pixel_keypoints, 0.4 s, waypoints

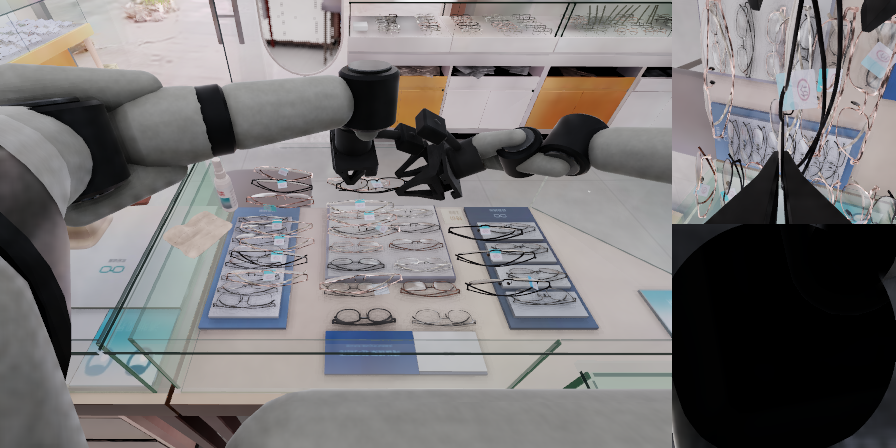R 118 -75 591, -81 28 52, 8 -82 56, 40. L 26 -80 594, -1 52 86, 9 85 -51, 3. Base. Camera 668, -1 -70 -71

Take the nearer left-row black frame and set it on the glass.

R633400503565453511565423497 L518357500515439502514428498 B500500500
